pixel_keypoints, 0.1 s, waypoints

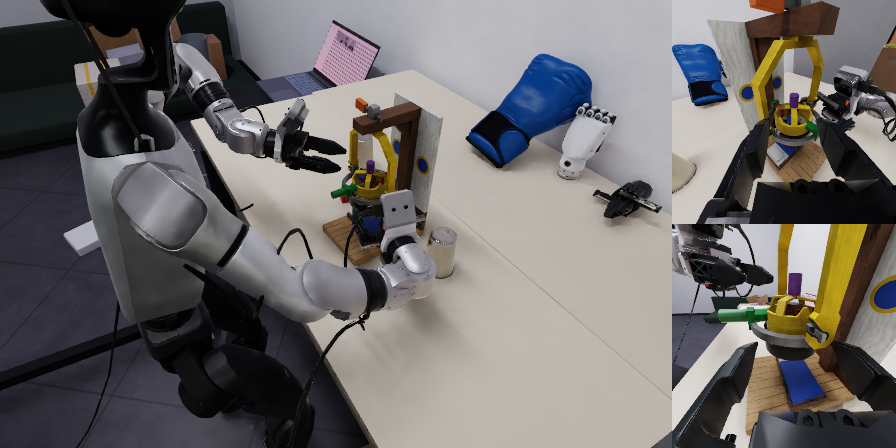R 75 -33 766, -27 -64 72, 96 -22 17, 82. L 3 -118 770, 97 23 -6, -19 64 -74, 50. Camera 585, -1 -76 -65

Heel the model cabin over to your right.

R568567473526500483559490475 L430396524488442540494411545
